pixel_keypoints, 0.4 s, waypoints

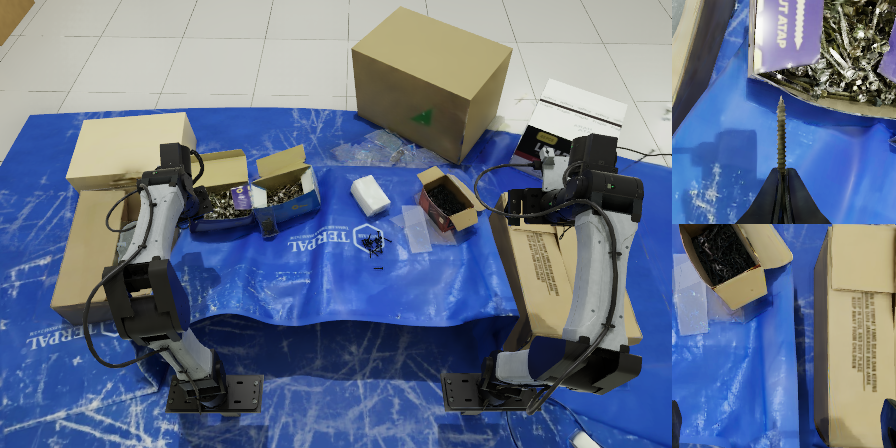R 394 -25 827, 1 7 100, 100 2 -1, 98. L -346 -23 1002, -15 21 97, 91 -35 22, 3. Camera 988, -1 -54 -84

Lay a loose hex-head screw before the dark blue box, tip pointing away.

R728471500 L352502547370515541364516545
